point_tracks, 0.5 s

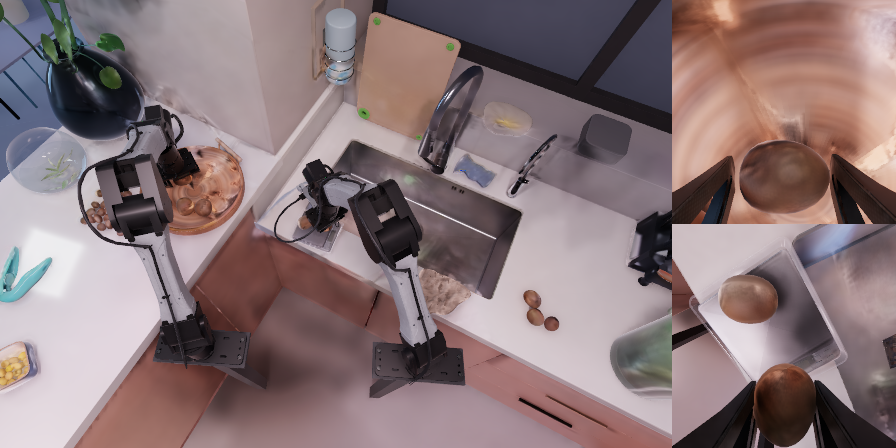R -35 -4 1129, -12 33 94, 79 -54 29, 39. L -435 -127 1095, -11 32 94, 86 -45 25, 65. Camera 1094, 2 -46 -89
0: (327.9, 207.2, 1.016)
1: (315.7, 228.1, 1.120)
2: (331.8, 217.2, 1.137)
10: (168.9, 158.7, 0.982)
11: (195.8, 172.7, 1.106)
12: (167.0, 185.3, 1.085)

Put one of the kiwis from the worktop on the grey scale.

0: (325.0, 208.2, 1.033)
1: (313.5, 228.3, 1.138)
2: (328.8, 217.9, 1.154)
10: (168.9, 158.7, 0.982)
11: (195.9, 172.6, 1.106)
12: (166.9, 185.4, 1.085)
